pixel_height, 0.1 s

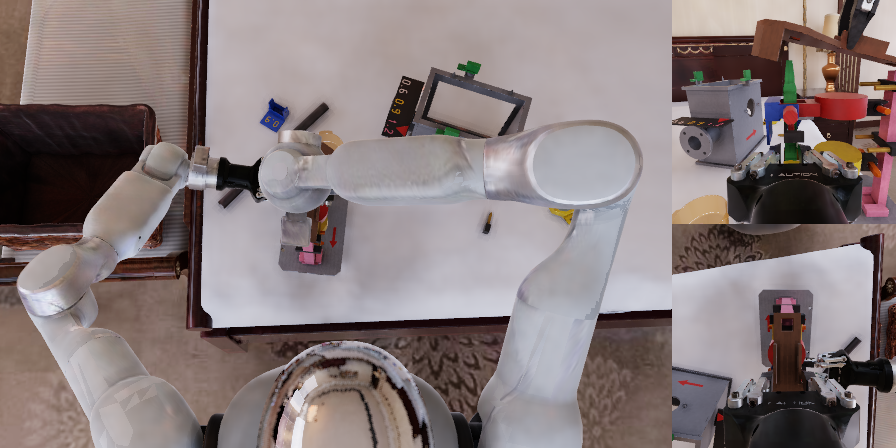R -33 998 373, 4 96 27, -99 1 11, 36. L -38 1128 444, 98 17 -8, -9 2 -100, 22. Camera 1278, 1 95 31, 100 -1 0

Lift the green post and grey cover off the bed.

R310198279499500500464 L314189147499500500498
